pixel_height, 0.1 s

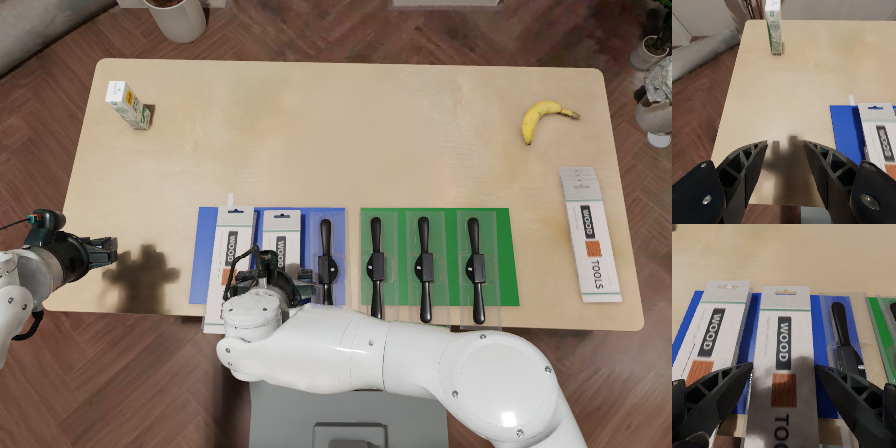R -120 808 146, -1 86 52, 100 0 2, 73. L -427 714 187, 1 86 50, 100 0 -1, 42. Camera 854, -1 96 29, 100 1 0

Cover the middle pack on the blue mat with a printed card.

R280275046500500500506 L098243140500500500501
